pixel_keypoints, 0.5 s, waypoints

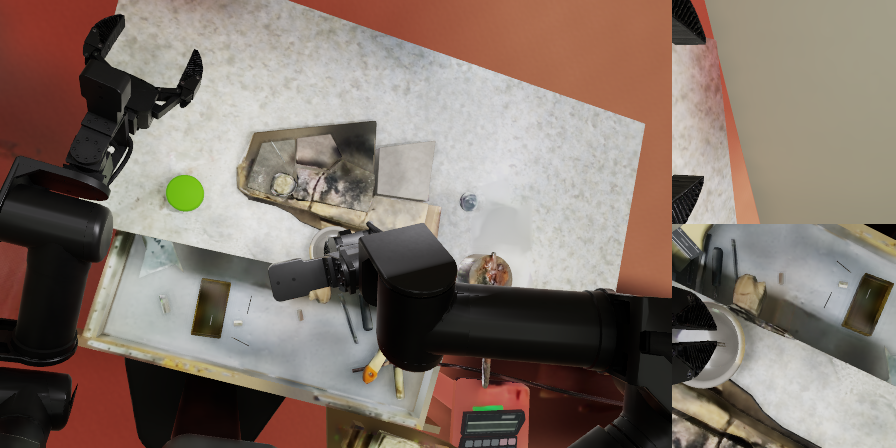R -4 58 806, -23 4 97, -21 -98 -1, 9. L -265 -295 723, 26 -89 38, 90 37 24, 105. Camera 860, 23 -2 -97

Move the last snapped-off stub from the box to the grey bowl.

R467613476448619475459579483
